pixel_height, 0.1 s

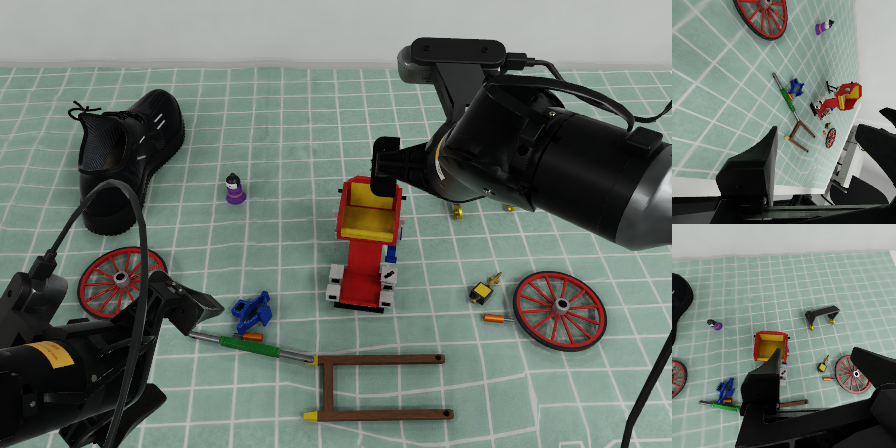R 113 391 382, 4 79 61, 100 2 -8, 100. L -137 433 210, 38 75 54, 54 -65 53, 95. Camera 577, 0 77 63, 100 -1 0

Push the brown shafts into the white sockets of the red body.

R406182171502504498500 L202347138486494491499
